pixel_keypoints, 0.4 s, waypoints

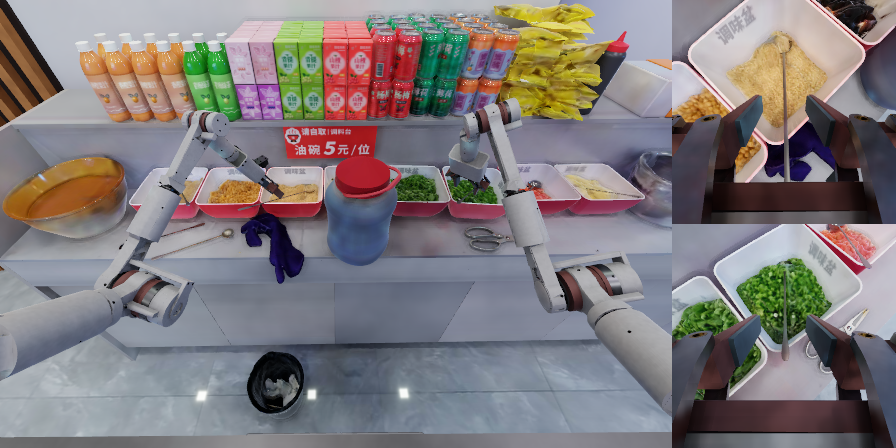R 389 -111 856, 38 28 88, 75 48 -47, 51. L -190 -103 882, 35 35 87, 72 50 -49, 50. Base. Head 0 46. Camera 1484, 0 -70 -71

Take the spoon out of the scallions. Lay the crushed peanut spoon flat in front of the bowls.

R630419507620439501637450513 L417420506445455511435444500 B500500500
